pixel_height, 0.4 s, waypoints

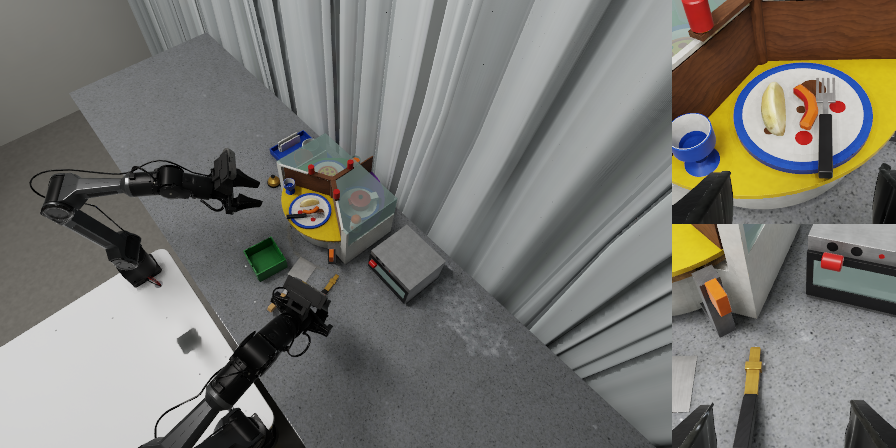R -46 859 344, 40 60 69, 85 4 -53, 49. L -214 848 637, 85 50 17, 19 2 -98, 58. Camera 1065, 0 84 54, 100 0 0

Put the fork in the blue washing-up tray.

R321298208500502496501 L260197202497500503502
